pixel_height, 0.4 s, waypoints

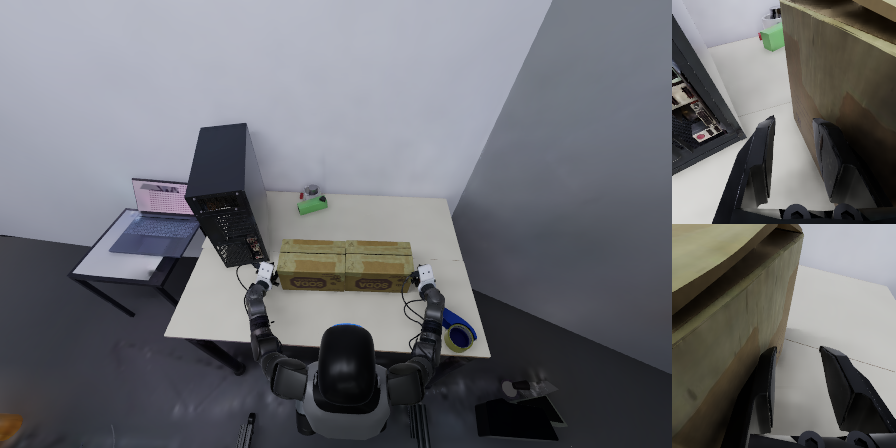R 310 958 560, -17 28 94, 97 -14 22, 30. L -250 959 572, 27 29 92, 94 13 -31, 29. Camera 1055, -1 77 64, 100 1 0

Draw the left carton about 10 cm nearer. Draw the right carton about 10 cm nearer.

R411266105502494502501 L280264105502507498501
